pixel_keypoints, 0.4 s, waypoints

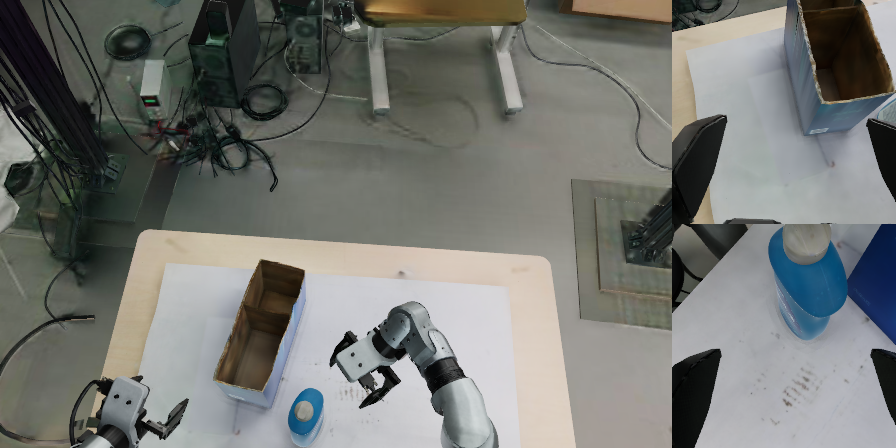R 22 275 944, -54 70 46, -56 -71 42, 82. L -281 271 872, 34 -34 87, 91 37 -21, 82. Camera 1161, 2 -49 -87

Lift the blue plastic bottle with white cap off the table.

R543669504523769505487698502
